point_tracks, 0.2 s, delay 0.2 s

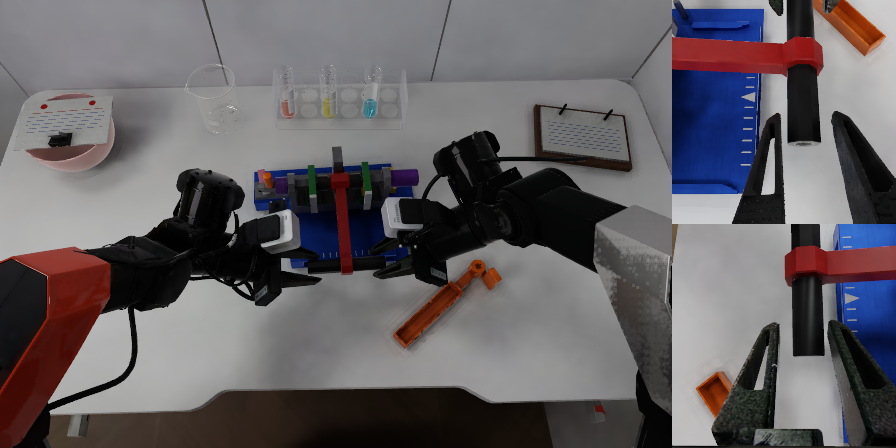R 60 52 646, -74 36 56, -8 -89 46, 27. L -34 62 648, 87 17 47, 9 88 -47, 28. Camera 696, 0 -46 -89
0: (457.4, 231.1, 0.578)
1: (382.1, 277.7, 0.635)
2: (377.8, 246.2, 0.656)
10: (226.5, 257.2, 0.592)
11: (312.4, 285.0, 0.637)
12: (310.3, 253.2, 0.660)

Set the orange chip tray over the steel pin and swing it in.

0: (493.4, 234.7, 0.555)
1: (408.8, 272.0, 0.620)
2: (409.2, 240.2, 0.641)
10: (180.4, 249.9, 0.565)
11: (274.1, 277.7, 0.610)
12: (272.8, 245.2, 0.631)
